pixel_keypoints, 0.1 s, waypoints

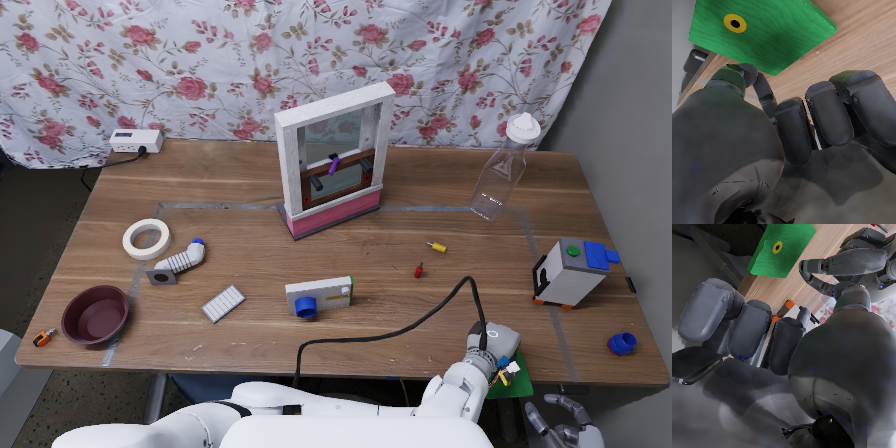R 373 333 794, -43 -38 82, -90 7 -44, 36, tips -40 -146 233, -38 -191 235, -13 -144 135, 8 -147 132, 29 -154 129. L 379 299 923, 34 59 73, 20 -81 56, 0, tips -50 161 218, -53 167 219, -25 147 126, -5 153 128, 13 161 121. Camera 968, 2 -59 -81

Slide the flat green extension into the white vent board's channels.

R755861519707777515686786506 L672677502675703502675716502t500500500i500500500
